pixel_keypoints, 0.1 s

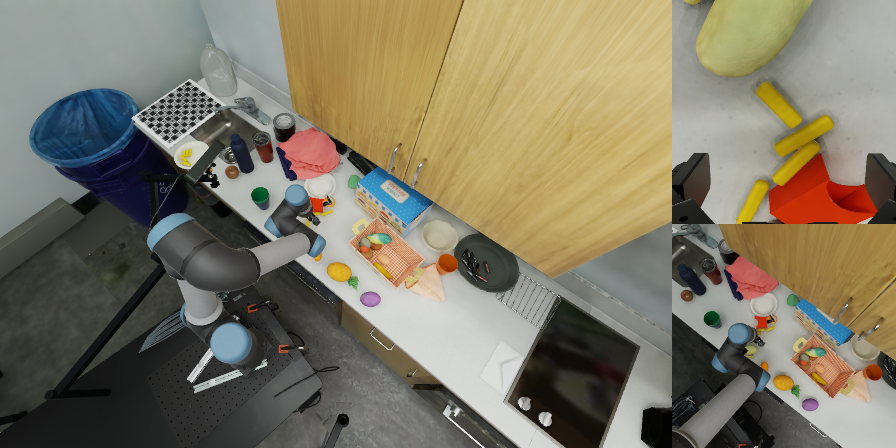R -124 -36 1351, 5 23 97, -74 -65 19, 85. Camera 1272, 0 -46 -89

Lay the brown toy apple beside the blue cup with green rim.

R454448543467462550444447532
